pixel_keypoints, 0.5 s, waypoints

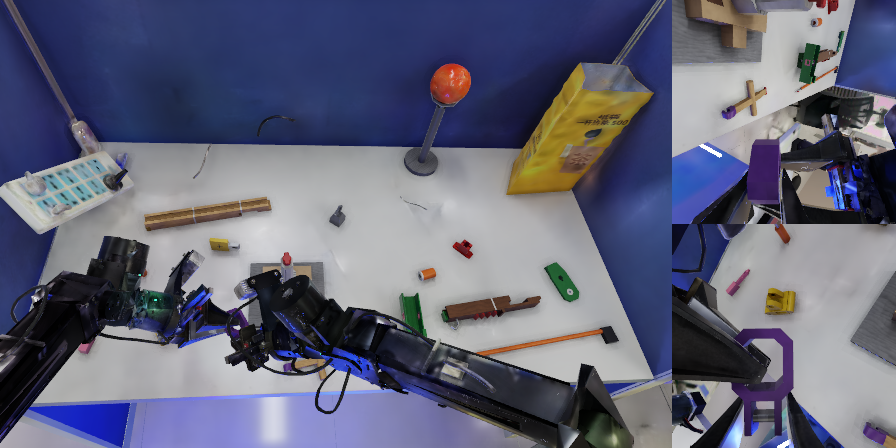R -147 182 708, -76 19 62, 60 -15 78, 26. L -167 156 709, 77 27 57, 61 -55 -57, 15. Camera 853, 8 -54 -84

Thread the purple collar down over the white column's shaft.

R461671503400680513414670494 L317631499396646506390654493
